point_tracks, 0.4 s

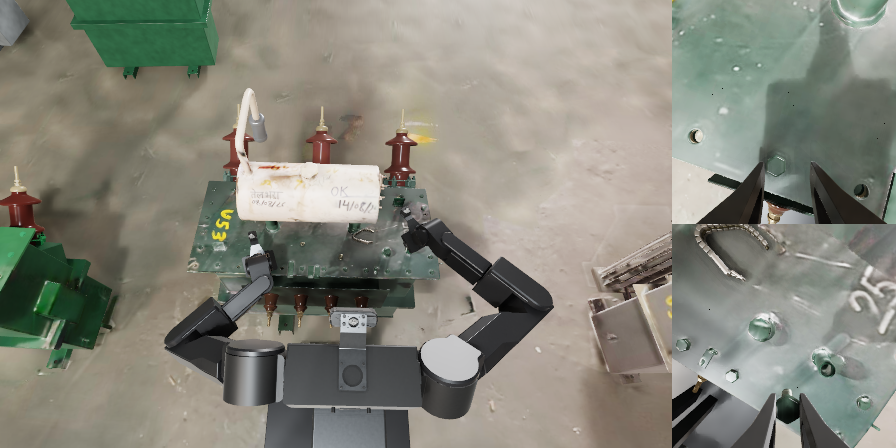R 242 65 1271, -24 26 93, 85 -41 34, 15. L -259 129 1292, -17 3 98, 95 -24 17, 30. Camera 1251, 2 -47 -88
0: (424.3, 234.9, 1.159)
1: (403.8, 245.4, 1.265)
2: (411.9, 241.0, 1.277)
10: (259.5, 264.3, 1.174)
11: (267.6, 259.9, 1.296)
12: (253.3, 263.6, 1.288)

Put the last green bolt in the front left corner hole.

0: (443.1, 215.8, 1.208)
1: (426.5, 227.3, 1.319)
2: (431.5, 225.7, 1.324)
10: (258.7, 265.6, 1.182)
11: (266.1, 261.5, 1.305)
12: (251.9, 265.0, 1.295)
